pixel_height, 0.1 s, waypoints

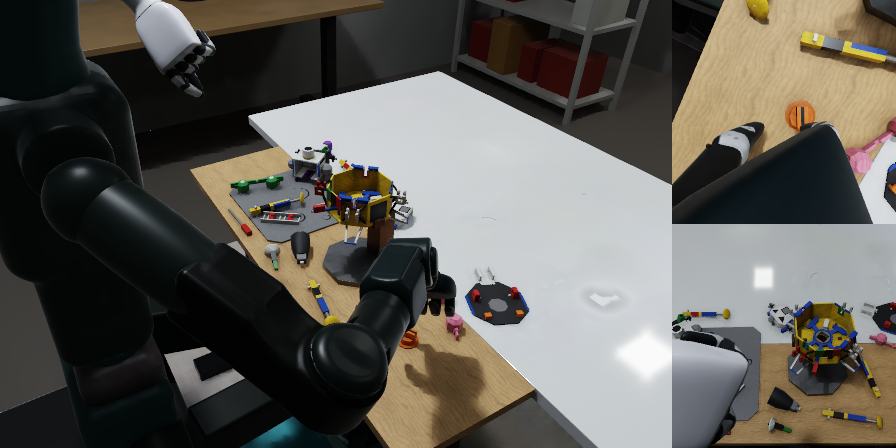R 116 692 658, -20 97 14, 55 -1 83, 34, tips -28 53 215, -22 103 208, -28 67 143, -46 80 131, -69 90 130. L -238 374 914, 37 92 11, 30 -1 -95, 20, tips 8 74 218, 2 115 213, 16 74 153, 34 84 140, 58 94 142. Camera 747, 0 58 81, 100 1 0

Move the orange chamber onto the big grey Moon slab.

R409323056498497495498t500500500i500500500 L200092373500500500507t500501500i500499500
